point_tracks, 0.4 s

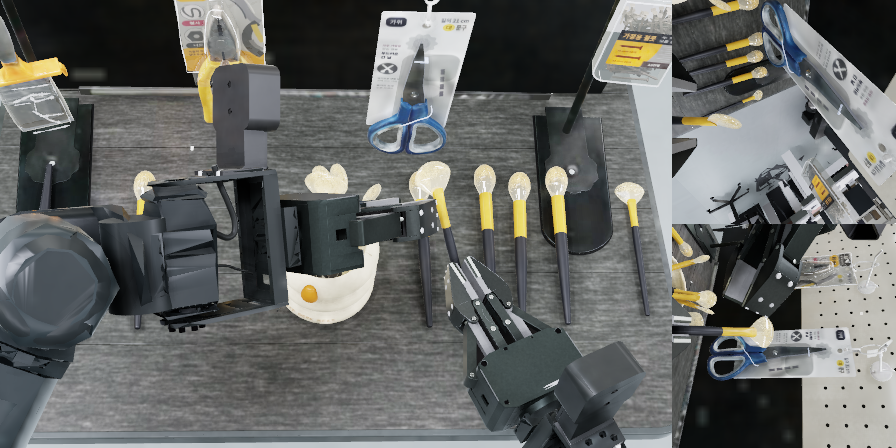R 110 49 758, -43 -77 46, 90 -34 27, 7. L 56 -6 731, 78 -13 62, 63 5 -78, 36. Camera 875, 3 -47 -88
0: (541.5, 404.3, 0.702)
1: (451.8, 287.4, 0.754)
2: (479.0, 276.1, 0.761)
10: (285.6, 236.3, 0.657)
11: (428.3, 217.8, 0.710)
12: (381.8, 214.9, 0.753)

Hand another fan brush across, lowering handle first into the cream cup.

0: (542.2, 402.7, 0.702)
1: (455.9, 284.1, 0.754)
2: (476.3, 275.6, 0.759)
10: (285.7, 236.3, 0.657)
11: (428.2, 217.8, 0.710)
12: (381.9, 214.8, 0.753)
